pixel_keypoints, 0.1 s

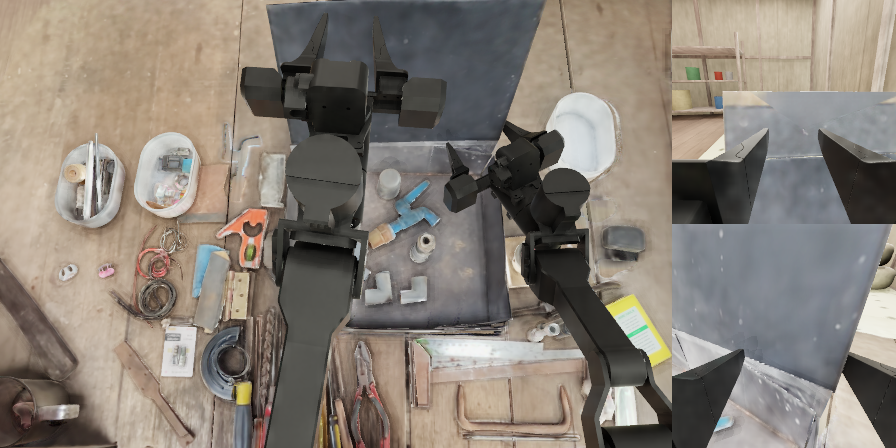R 217 -133 838, -42 -79 45, 90 -44 8, 86. L 14 -191 530, 9 -98 17, 99 8 -7, 45. Camera 895, -5 -29 -96

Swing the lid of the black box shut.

R684460500610393500669350500 L504384503550212501479206502
